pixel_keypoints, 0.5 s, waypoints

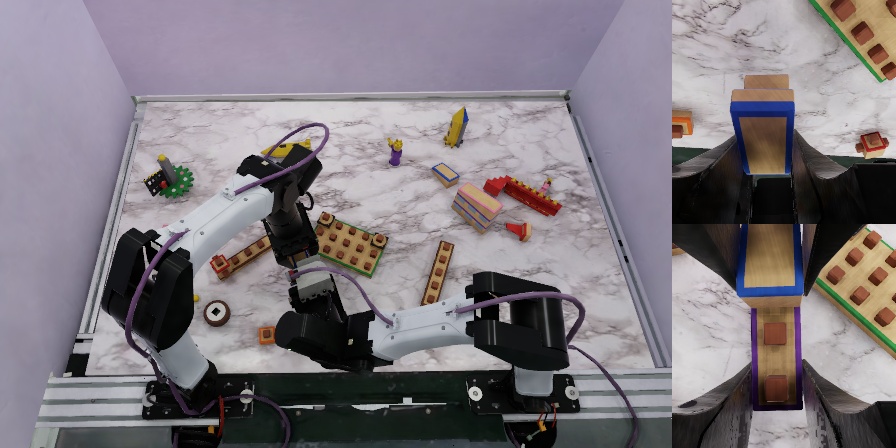R -44 135 938, -27 -55 79, 94 -34 9, 31. L -67 72 929, 11 45 88, 93 -36 6, 31. Camera 944, 0 -50 -87

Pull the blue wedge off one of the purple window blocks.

R492670498470607501480602498 L455517511469556508460561510
